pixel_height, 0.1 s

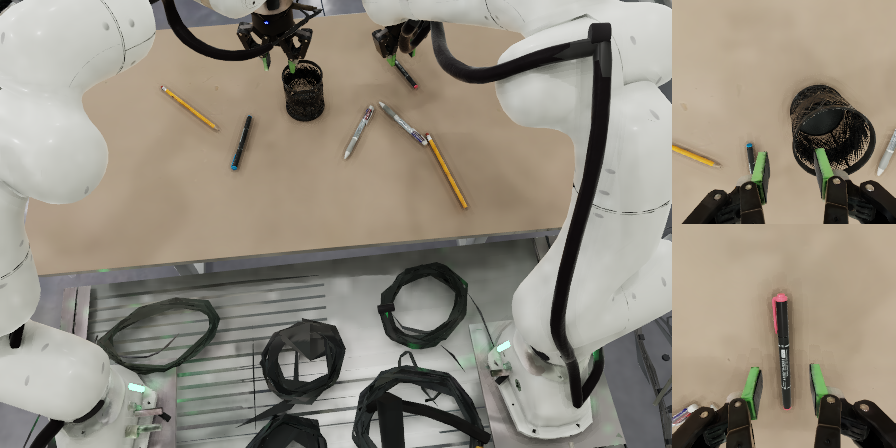R 122 959 887, 0 100 0, 86 0 51, 40. L -128 877 790, -1 100 0, 99 1 -15, 39. Camera 1001, -2 89 45, 100 2 0

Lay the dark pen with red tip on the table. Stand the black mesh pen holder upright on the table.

R401058033500501500490 L282068114500500500501
